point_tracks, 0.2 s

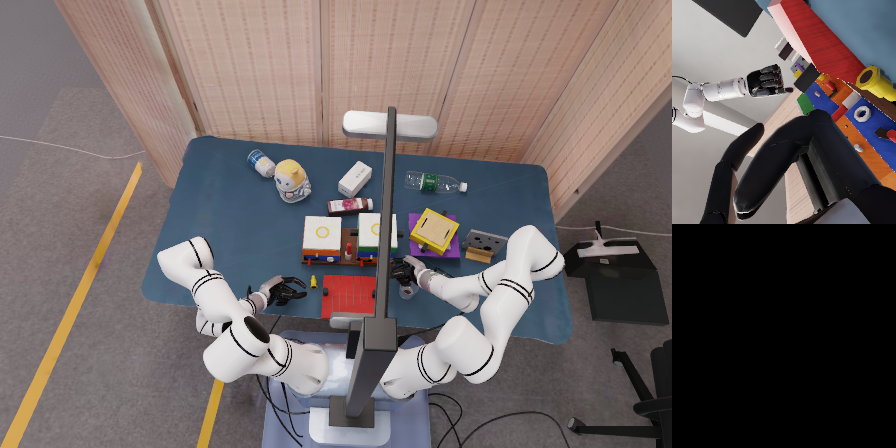R 140 144 1257, -98 -8 20, 21 -36 91, 38, tips -18 89 126, -33 121 148, -32 73 91, -46 74 76, -62 80 65. L -98 203 1269, 98 -18 6, -13 -37 92, 37, tips 18 88 121, 41 121 148, 35 74 84, 48 75 70, 64 78 60. Camera 1301, 1 -49 -87
0: (422.5, 275.3, 1.234)
1: (381.2, 275.8, 1.231)
2: (383.3, 267.0, 1.284)
3: (-0.018, 0.089, 0.126)
4: (-0.033, 0.121, 0.148)
5: (-0.032, 0.073, 0.091)
6: (-0.046, 0.074, 0.076)
7: (-0.062, 0.080, 0.065)
10: (265.3, 297.7, 1.262)
11: (303.6, 285.5, 1.295)
12: (304.7, 295.2, 1.243)
13: (0.018, 0.088, 0.121)
14: (0.041, 0.121, 0.148)
15: (0.035, 0.074, 0.084)
16: (0.048, 0.075, 0.070)
17: (0.064, 0.078, 0.060)

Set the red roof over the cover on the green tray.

0: (422.5, 269.5, 1.236)
1: (382.5, 281.1, 1.235)
2: (382.7, 266.9, 1.289)
3: (-0.018, 0.089, 0.125)
10: (266.8, 293.7, 1.269)
11: (305.7, 283.7, 1.304)
12: (306.4, 299.1, 1.251)
14: (0.041, 0.120, 0.148)
